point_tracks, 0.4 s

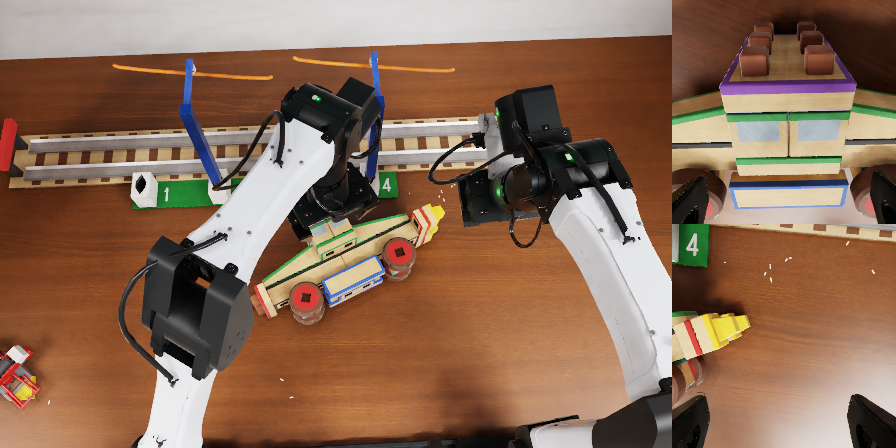R 215 -32 781, -4 7 100, 99 -13 5, 68. L -6 0 828, 6 49 87, 89 -41 17, 79. Camera 899, 0 -37 -93
0: (520.7, 189.9, 0.661)
1: (458.4, 205.1, 0.779)
2: (520.0, 197.1, 0.783)
10: (325.9, 178.9, 0.724)
11: (361.6, 210.5, 0.837)
12: (301.8, 238.2, 0.820)

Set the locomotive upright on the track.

0: (520.7, 189.9, 0.661)
1: (458.3, 205.1, 0.779)
2: (520.1, 197.0, 0.783)
10: (326.1, 181.3, 0.729)
11: (362.0, 211.1, 0.843)
12: (302.2, 239.2, 0.826)
